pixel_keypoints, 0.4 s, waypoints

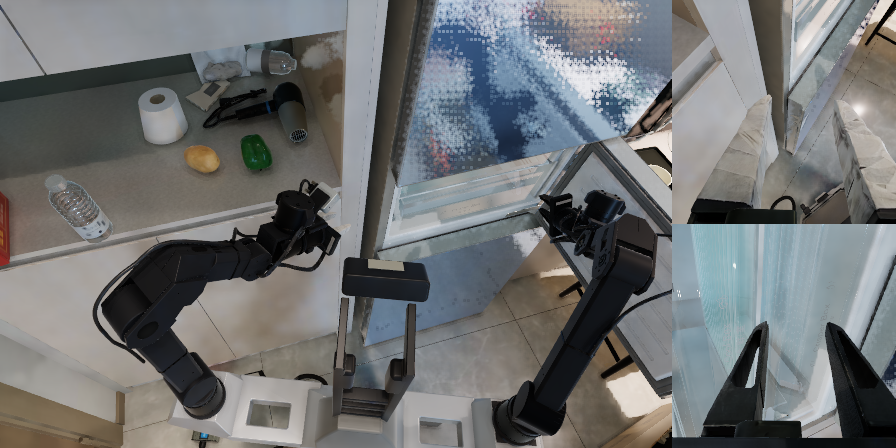R 533 -51 1058, -14 -45 88, 23 85 48, 36. L 4 -4 861, 59 -25 77, 73 57 -38, 39. Camera 1098, 1 -56 -83

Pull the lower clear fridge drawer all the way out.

R692492628670438591664464604 L465520500513510499491484501
